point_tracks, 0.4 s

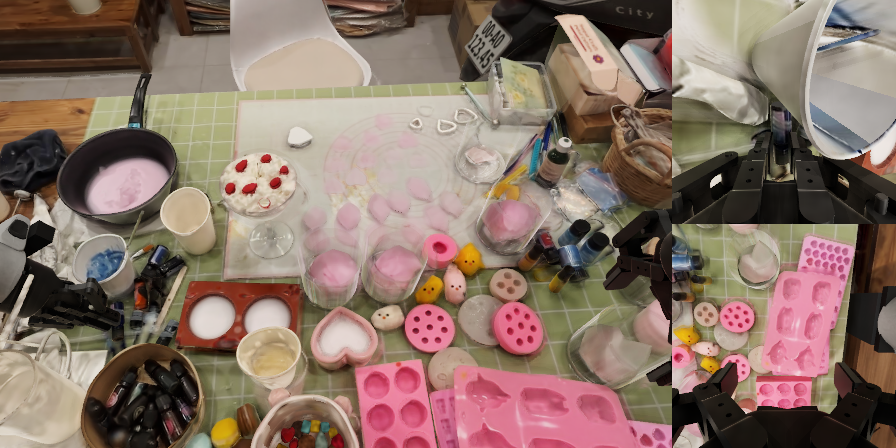R 285 97 440, 1 58 82, 9 81 -58, 85. L -361 147 722, 48 48 74, 86 -43 -28, 15. Camera 721, 0 -54 -84
0: (721.5, 262.1, 0.342)
1: (612.9, 278.3, 0.470)
2: (664.9, 382.9, 0.410)
10: (29.2, 290.0, 0.633)
11: (111.8, 314.9, 0.717)
12: (95.7, 323.1, 0.726)

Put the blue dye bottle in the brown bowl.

10: (23.3, 286.2, 0.632)
11: (105.9, 316.6, 0.707)
12: (97.7, 320.6, 0.715)
